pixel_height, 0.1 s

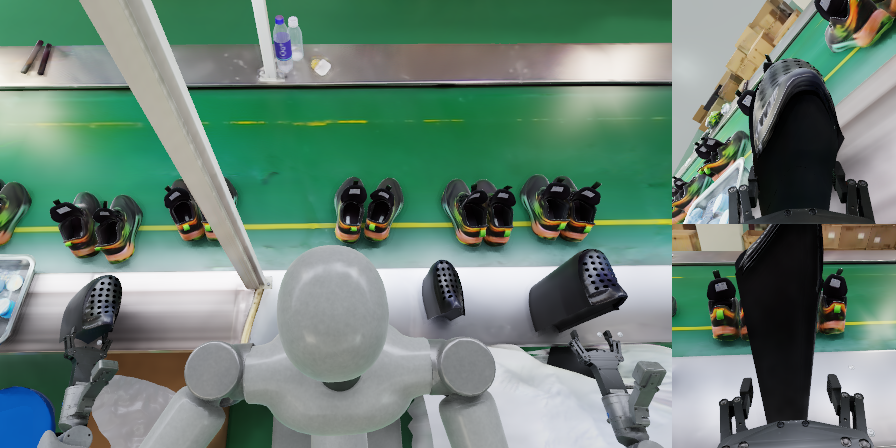R 614 954 203, 3 22 97, 100 -5 -2, 69. L -630 1044 228, -18 14 97, 67 74 2, 66. Camera 1185, 1 88 47, 100 -1 0

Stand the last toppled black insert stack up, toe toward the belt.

R592337231500500500501 L089328153506502473494
